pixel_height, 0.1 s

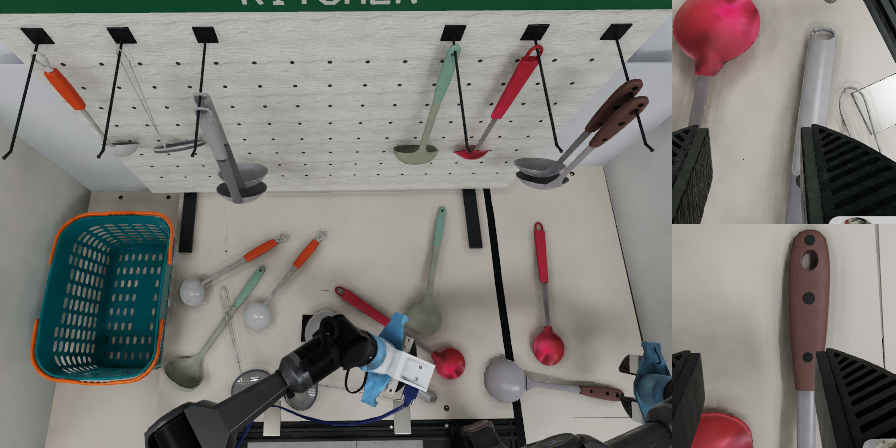R 579 901 -24, 18 98 8, -12 10 -99, 43. L 144 887 11, 52 84 -14, -39 9 -91, 33. Camera 1021, 1 95 32, 100 -1 0

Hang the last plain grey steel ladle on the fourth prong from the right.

R628390111496500505501 L408374121496507504499
